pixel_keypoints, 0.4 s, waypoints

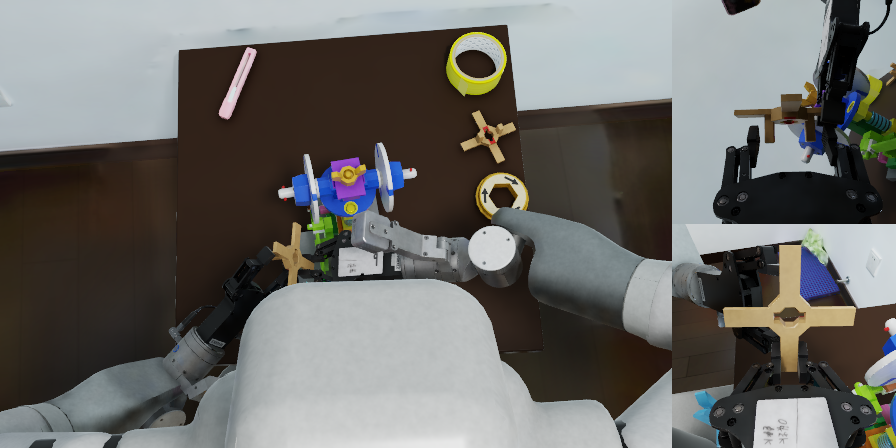R -37 57 1138, -95 6 32, 6 -94 35, 14. L -81 57 1119, 67 -74 -8, 47 33 82, 56. Camera 1291, 0 -28 -96

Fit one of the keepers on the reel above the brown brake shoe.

R558557500472573502474552498 L386654499454564489434547508
